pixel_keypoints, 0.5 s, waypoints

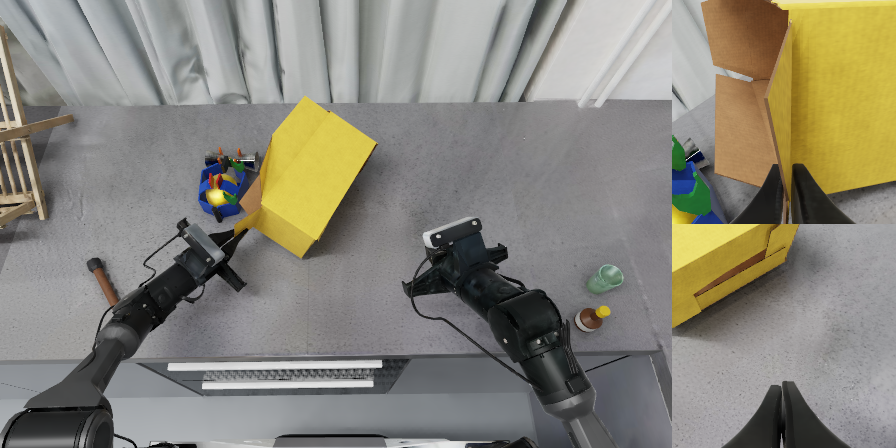R 153 44 716, -28 -30 91, 92 -34 18, 0. L -180 15 844, 59 -56 58, 69 73 -1, 3. Camera 864, 0 -47 -88

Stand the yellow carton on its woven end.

R637589500 L361583441409523462405512452
